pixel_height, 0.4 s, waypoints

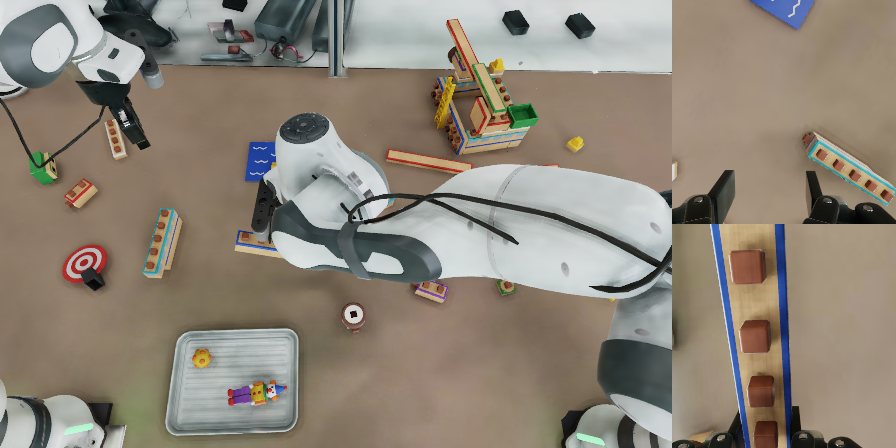R -45 788 336, -2 100 -9, 4 9 100, 32. L -389 655 534, 3 100 -2, 50 -3 -87, 54. Camera 904, 0 89 45, 100 -1 0

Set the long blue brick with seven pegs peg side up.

R297265060509494469468 L139134246502506503499
